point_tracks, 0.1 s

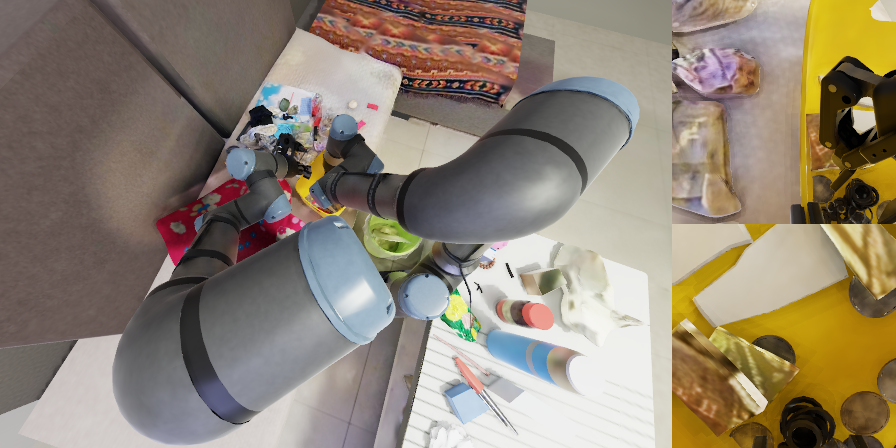R -33 -184 856, -18 27 95, 27 94 -21, 41. L -107 -210 773, 41 -21 89, 81 53 -25, 4. Camera 785, 3 -28 -96
0: (332.8, 164.2, 0.742)
1: (326.1, 173.4, 0.862)
2: (329.9, 186.4, 0.849)
10: (287.9, 166.9, 0.666)
11: (310.0, 169.7, 0.770)
12: (305.1, 166.7, 0.776)

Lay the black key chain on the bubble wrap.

0: (332.6, 165.8, 0.754)
1: (326.2, 174.8, 0.874)
2: (329.9, 187.5, 0.861)
10: (287.9, 166.9, 0.666)
11: (309.6, 169.5, 0.770)
12: (305.5, 167.0, 0.775)
